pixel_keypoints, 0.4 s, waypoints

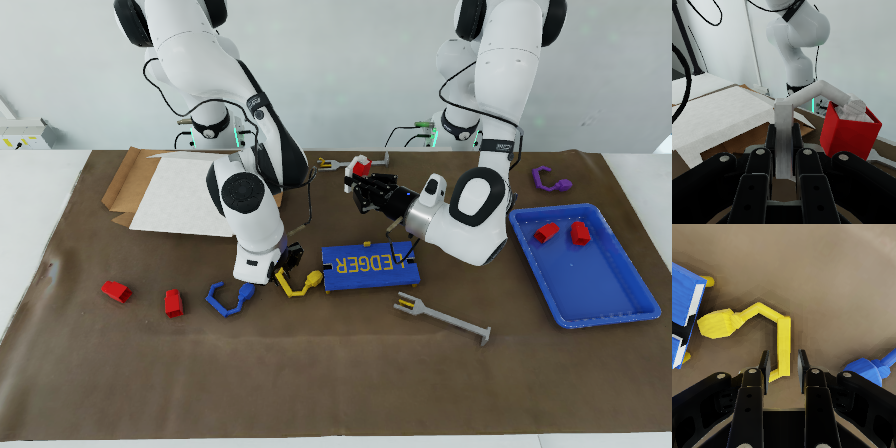R -128 123 920, 7 51 85, -85 48 -23, 28. L 36 -100 901, -77 -45 45, 63 -54 56, 14. Camera 876, 2 -58 -82

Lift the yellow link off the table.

R437550527454578523439591524 L560468500518431496513438504
